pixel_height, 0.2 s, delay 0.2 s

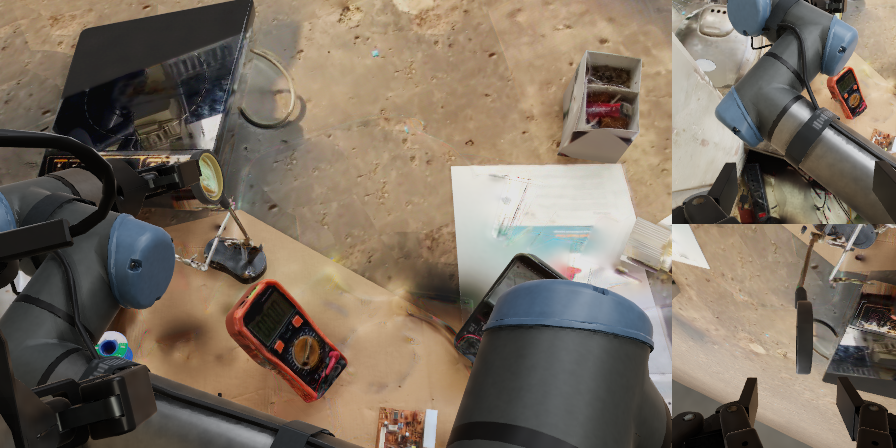R -200 741 592, 36 61 71, -90 42 10, 55. L -180 438 168, -14 87 48, 96 -1 29, 88. Camera 1030, 0 82 57, 100 0 0

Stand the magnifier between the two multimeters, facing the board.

R165178280504496500499 L033414592500500500501
